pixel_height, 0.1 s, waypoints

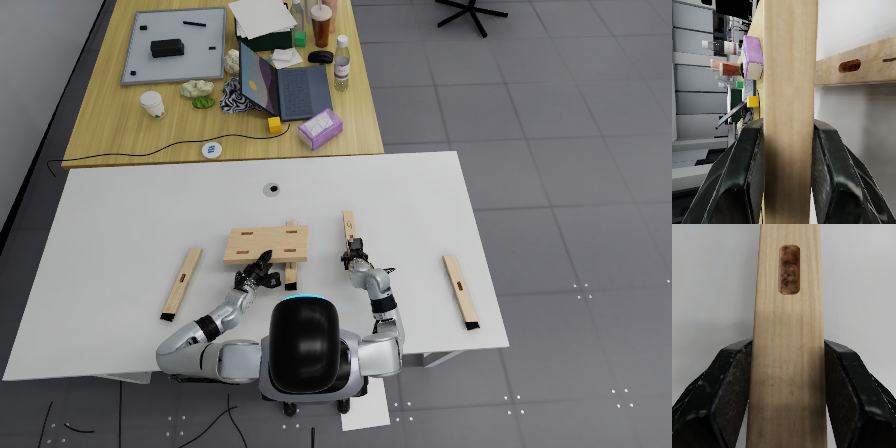R 62 1046 441, -7 73 68, 100 0 9, 35. L -179 988 409, 36 35 86, 3 92 -39, 20. Camera 1097, 1 89 46, 100 -1 0

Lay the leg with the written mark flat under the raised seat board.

R339255050500498499465 L270253116503500501480
